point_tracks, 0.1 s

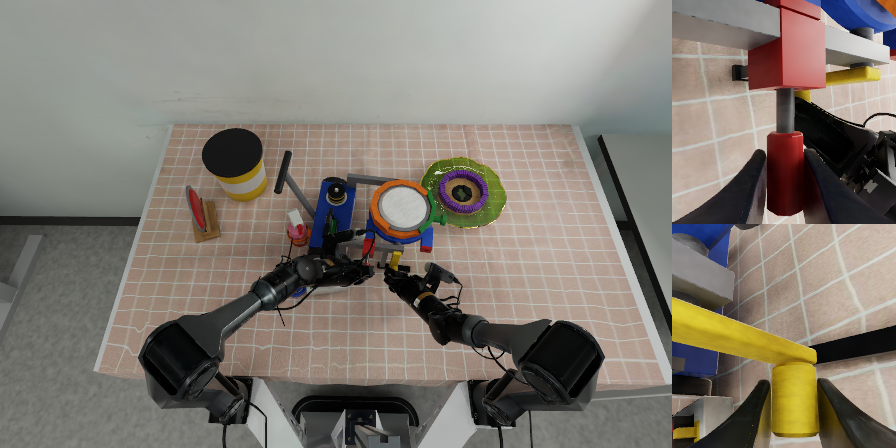R 147 129 935, -38 -35 86, 77 40 50, 24. L 69 118 870, 66 12 74, 75 -18 -64, 18. Camera 947, -2 -47 -88
0: (420.4, 298.9, 0.832)
1: (387.3, 271.6, 0.924)
2: (399.1, 277.2, 0.946)
10: (331.0, 272.3, 0.781)
11: (371.2, 272.5, 0.858)
12: (358.5, 273.9, 0.882)

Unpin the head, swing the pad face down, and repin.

0: (420.4, 299.0, 0.832)
1: (390.6, 273.2, 0.929)
2: (396.0, 275.8, 0.940)
10: (330.1, 276.2, 0.777)
11: (367.7, 276.5, 0.859)
12: (361.1, 277.4, 0.872)
